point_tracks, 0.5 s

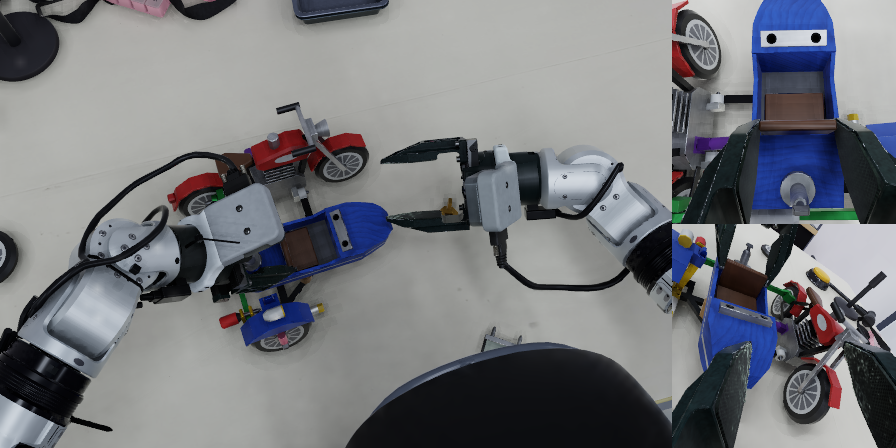R 56 -33 622, -98 8 16, -12 -96 -25, 52. L -54 23 629, 67 -2 74, 32 91 -27, 42. Camera 684, 0 -34 -94
0: (526.6, 178.3, 0.602)
1: (399.2, 225.9, 0.631)
2: (392.1, 152.2, 0.613)
10: (172.3, 254.7, 0.540)
11: (289.3, 278.5, 0.620)
12: (270.4, 219.2, 0.637)

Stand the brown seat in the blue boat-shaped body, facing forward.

0: (526.5, 178.4, 0.602)
1: (399.3, 226.4, 0.631)
2: (391.9, 152.0, 0.613)
10: (172.7, 254.4, 0.542)
11: (288.1, 273.9, 0.623)
12: (272.4, 223.3, 0.637)
